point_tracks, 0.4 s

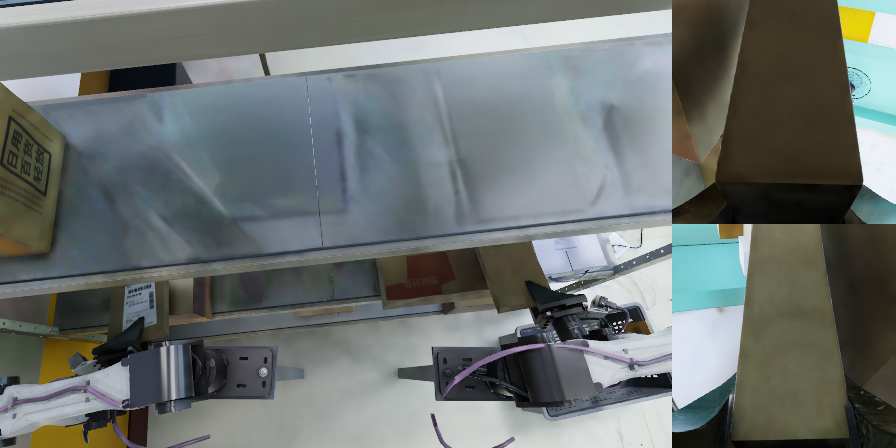R 464 154 979, -17 -79 58, 18 55 81, 35. L -465 244 987, -17 -75 64, -9 -64 -76, 29. Camera 696, -3 -34 -94
0: (555.5, 337.1, 0.909)
1: (533.4, 283.9, 0.957)
2: (528.8, 293.8, 1.001)
10: (134.4, 374.9, 0.910)
11: (137.1, 321.0, 0.969)
12: (146.4, 330.2, 1.006)

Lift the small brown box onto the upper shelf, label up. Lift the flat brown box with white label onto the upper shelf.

0: (584.7, 338.6, 0.839)
1: (554.8, 287.2, 0.912)
2: (554.4, 291.5, 0.926)
10: (113.7, 383.7, 0.834)
11: (124.4, 331.1, 0.916)
12: (128.7, 336.1, 0.930)
